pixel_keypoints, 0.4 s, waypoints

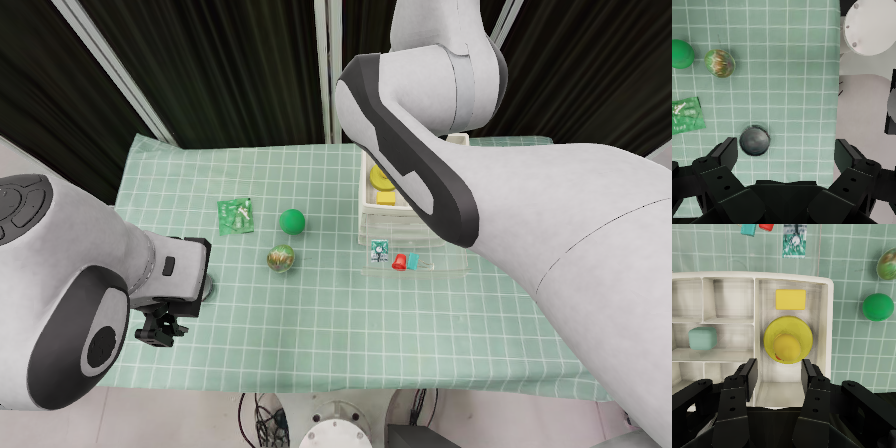R 112 -138 678, 1 36 93, -100 -1 1, 40. L -231 116 567, 3 39 92, -4 92 -39, 85. Camera 869, -1 -38 -92

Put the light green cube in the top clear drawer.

R630332497625397496595398496
